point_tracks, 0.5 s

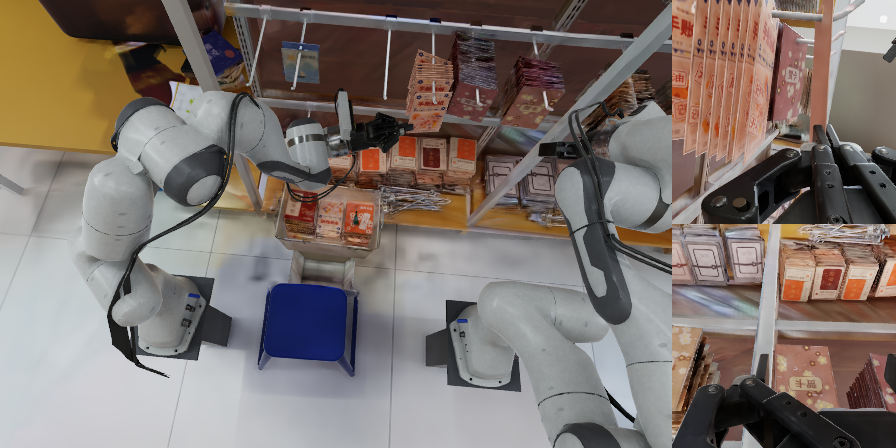R 507 -160 855, 2 -14 99, -100 -6 1, 88. L 196 -263 1026, 97 -17 -16, 7 87 -48, 3. Camera 1583, 1 -37 -93
0: (596.6, 150.0, 0.736)
1: (585.2, 154.2, 0.854)
2: (537.2, 151.5, 0.855)
10: (365.0, 135.8, 1.046)
11: (409.4, 129.9, 1.021)
12: (408.0, 123.4, 1.032)

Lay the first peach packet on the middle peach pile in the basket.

10: (363.4, 147.9, 0.993)
11: (410.1, 141.6, 0.971)
12: (408.8, 136.8, 0.984)
